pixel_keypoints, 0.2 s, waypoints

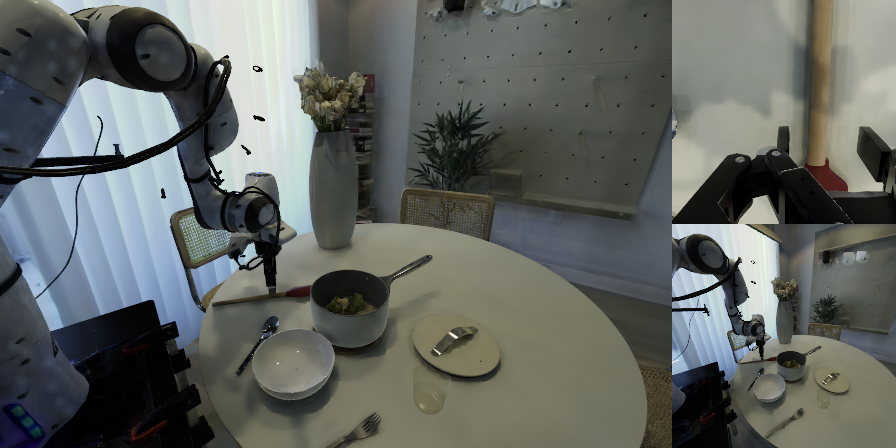R -192 185 973, 1 91 40, -19 -40 90, 50. Camera 603, -1 -92 -40

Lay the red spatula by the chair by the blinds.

R434550506438614502438591510
